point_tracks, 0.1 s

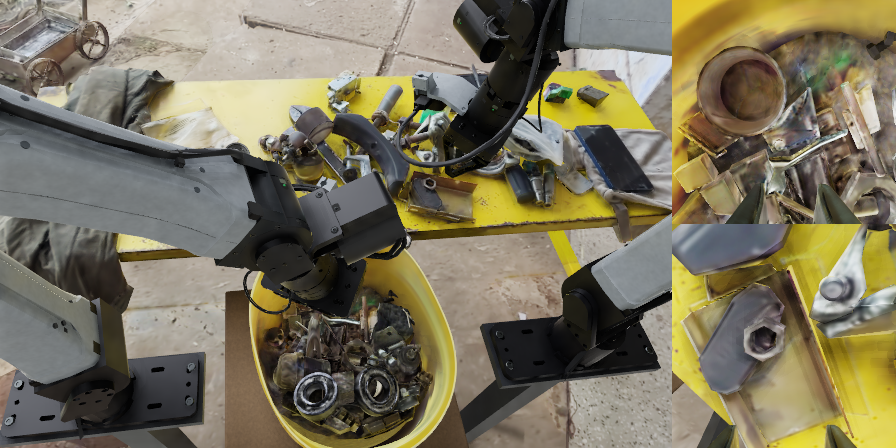R 170 -87 661, -21 50 84, 56 -65 52, 31. L -11 79 588, 16 30 94, 92 30 -25, 19. Camera 567, 6 -57 -82
0: (500.8, 99.8, 0.560)
1: (450.0, 172.3, 0.648)
2: (465.5, 151.2, 0.674)
10: (306.2, 266.8, 0.475)
11: (341.8, 293.1, 0.583)
12: (313.1, 282.6, 0.593)

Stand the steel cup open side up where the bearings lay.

0: (497.2, 101.2, 0.557)
1: (442.3, 170.9, 0.646)
2: (458.5, 149.2, 0.672)
10: (307.9, 265.8, 0.487)
11: (343.6, 291.5, 0.594)
12: (315.8, 281.2, 0.604)
